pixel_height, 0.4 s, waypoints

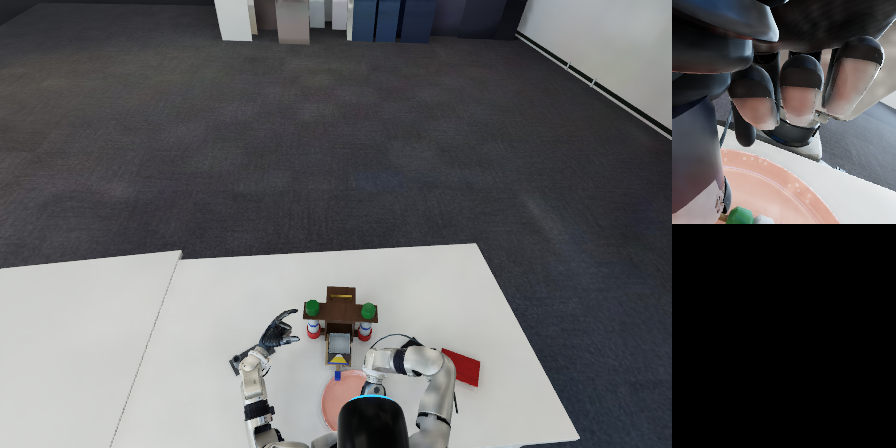R 108 1063 290, -30 95 1, 1 -1 100, 34, tips -13 -74 126, -14 -120 125, -1 -82 78, 13 -84 73, 29 -89 66. L -85 927 473, 88 -44 20, -13 18 98, 74, tips 12 42 135, 11 137 134, 20 80 82, 32 83 75, 44 86 63. Camera 1125, 2 73 68, 100 -3 0

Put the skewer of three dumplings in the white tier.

R355416032500500500498m500500500 L297327198500500500503t500501500i500499500r500500500
